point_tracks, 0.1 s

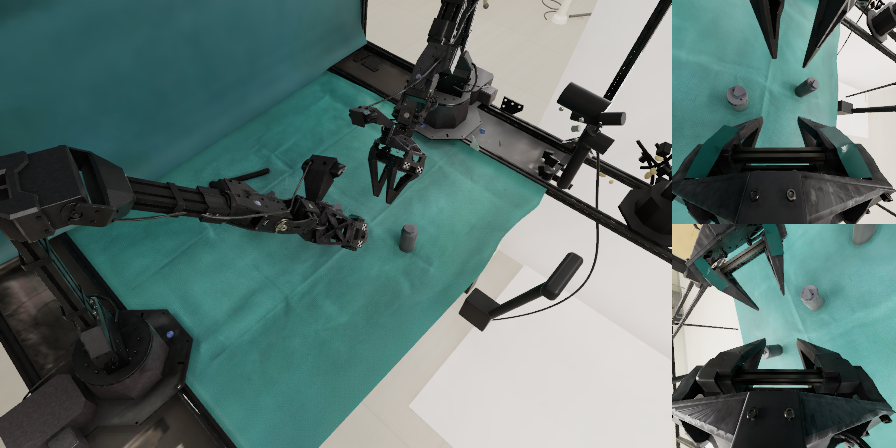R 97 -61 888, -32 93 20, -35 -31 88, 54. L 27 16 853, 60 14 79, 76 20 -62, 60. Camera 775, 0 -60 -80
0: (403.3, 138.2, 0.865)
1: (391.1, 199.0, 0.856)
2: (375.1, 190.1, 0.921)
10: (310.5, 223.3, 0.758)
11: (365.9, 236.3, 0.828)
12: (334.3, 227.9, 0.877)

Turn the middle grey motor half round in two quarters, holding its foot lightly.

0: (388.5, 137.3, 0.841)
1: (372.5, 199.9, 0.849)
2: (362.3, 186.9, 0.915)
10: (287.3, 232.0, 0.777)
11: (345.4, 238.3, 0.844)
12: (316.2, 227.6, 0.894)
